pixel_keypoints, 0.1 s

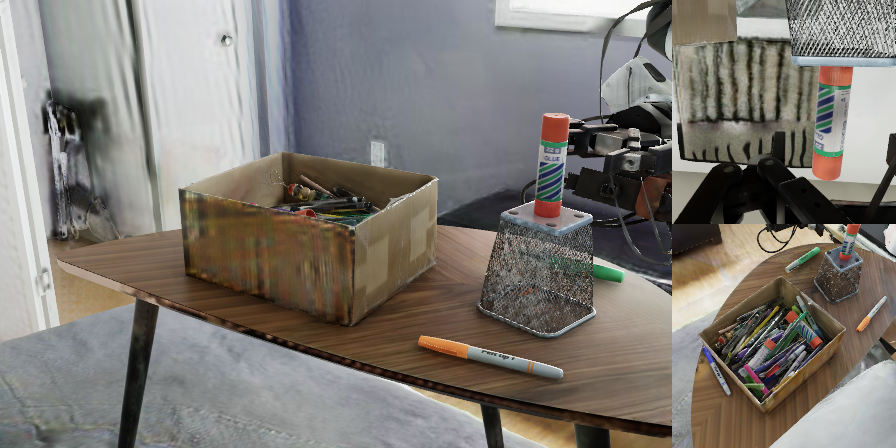R 250 -70 833, -73 22 -65, 68 27 -68, 69. Camera 381, 0 -94 -35

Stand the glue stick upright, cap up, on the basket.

R820328512721340522814366506
